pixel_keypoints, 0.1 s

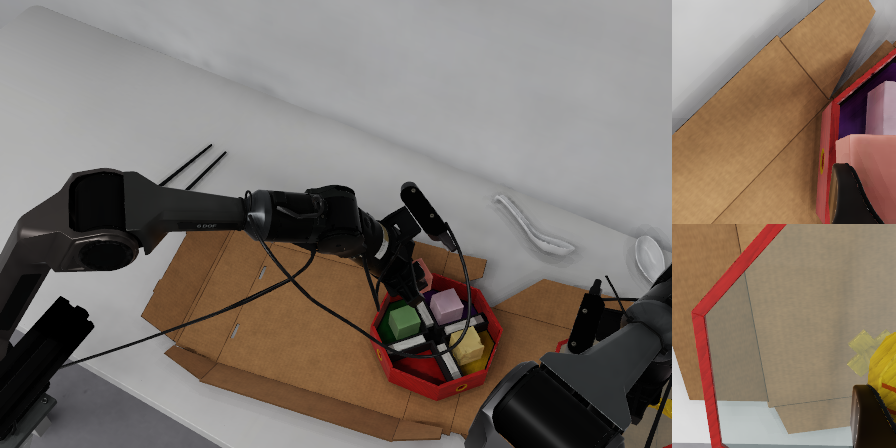R 349 198 939, 2 58 81, 42 -74 52, 24. L 104 68 1068, 48 34 81, 42 72 -55, 32. Camera 984, 0 -61 -79

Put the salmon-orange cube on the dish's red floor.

R818676500785760504791729496 L542579473590638475574598473
